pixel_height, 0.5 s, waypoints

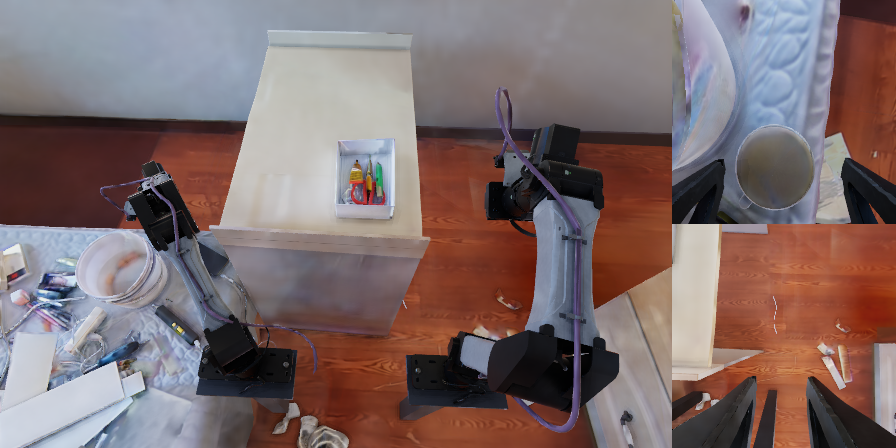R 325 609 425, 3 88 48, 100 -1 -5, 32. L -554 979 604, -49 87 -4, -10 -1 99, 73. Camera 1071, 0 85 53, 100 0 0

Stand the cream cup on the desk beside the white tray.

R497206463500500499501 L164235051497503497501
